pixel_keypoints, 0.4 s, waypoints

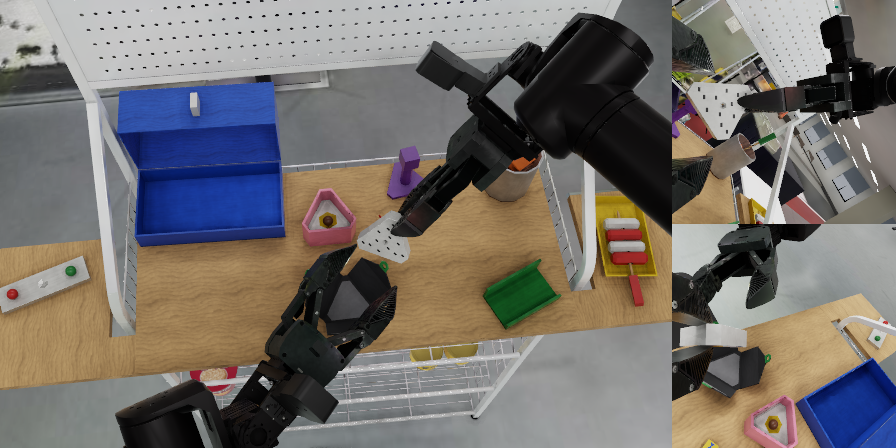R 82 1 896, -60 62 50, 20 -49 85, 19. L 47 55 897, 61 -72 32, 68 69 25, 71. Camera 1100, 0 -43 -90

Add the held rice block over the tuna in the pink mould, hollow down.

R630407500564508506566493495 L493638524576567517525495517
